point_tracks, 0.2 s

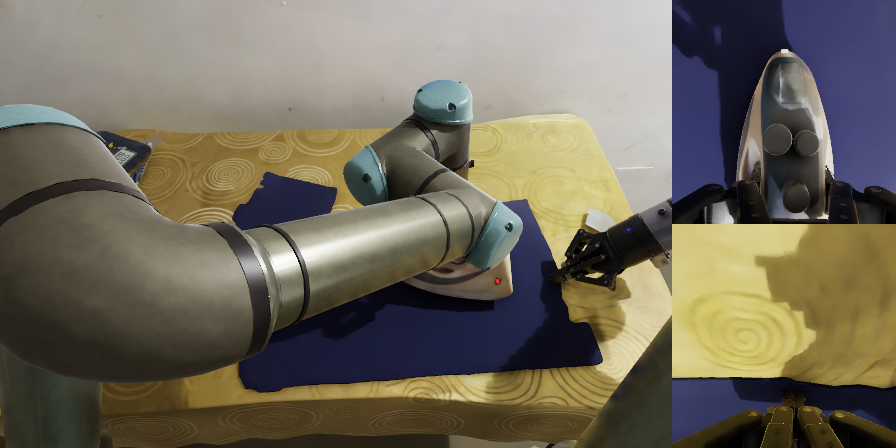R 416 99 863, -65 50 57, 4 77 -64, 2. L 190 38 834, 16 63 76, 19 -77 61, 44. Camera 775, -7 -63 -77
0: (621.9, 246.4, 0.795)
1: (555.7, 272.1, 0.870)
2: (559.7, 281.9, 0.856)
10: (441.5, 200.4, 0.744)
11: (441.7, 231.1, 0.854)
12: (439.8, 259.4, 0.815)

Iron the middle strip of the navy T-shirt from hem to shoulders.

0: (621.8, 246.3, 0.795)
1: (555.7, 272.2, 0.870)
2: (559.7, 281.8, 0.856)
10: (433.2, 202.4, 0.745)
11: (433.4, 241.7, 0.843)
12: (432.5, 252.2, 0.828)
